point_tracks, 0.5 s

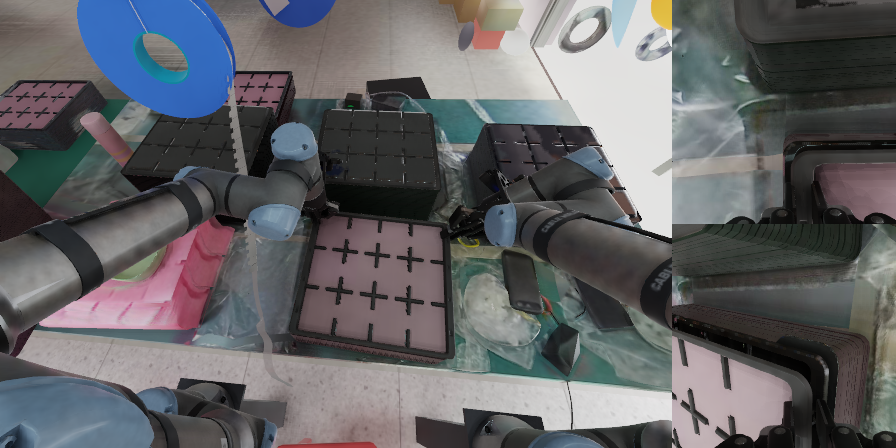R 287 29 721, -61 45 65, 79 41 46, 19. L -53 -15 755, 6 40 91, 99 11 -12, 14. Camera 750, -4 -54 -84
0: (493.0, 213.0, 0.643)
1: (442.9, 232.2, 0.712)
2: (452.1, 238.1, 0.730)
10: (309.8, 196.7, 0.646)
11: (322.6, 219.3, 0.753)
12: (310.3, 218.0, 0.757)

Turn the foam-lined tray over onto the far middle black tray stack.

0: (499.9, 211.3, 0.618)
1: (449.5, 232.1, 0.693)
2: (454.4, 235.1, 0.702)
10: (305.7, 196.6, 0.622)
11: (319.7, 218.0, 0.731)
12: (312.2, 217.4, 0.734)
